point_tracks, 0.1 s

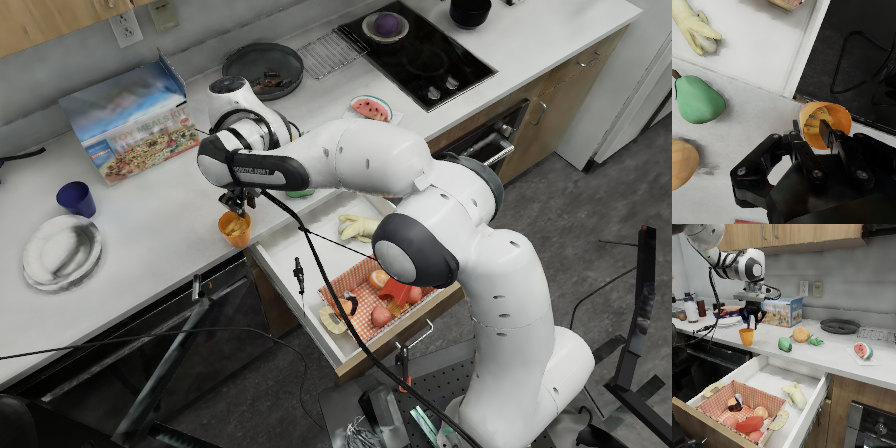R -213 -37 1139, -4 64 77, -53 64 -56, 33. Camera 1239, 0 -54 -84
0: (240.8, 172.2, 1.047)
1: (253.3, 201.6, 1.154)
2: (239.1, 215.5, 1.124)

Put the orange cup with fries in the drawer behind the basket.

0: (239.6, 175.8, 1.063)
1: (251.4, 203.6, 1.171)
2: (237.3, 217.7, 1.142)
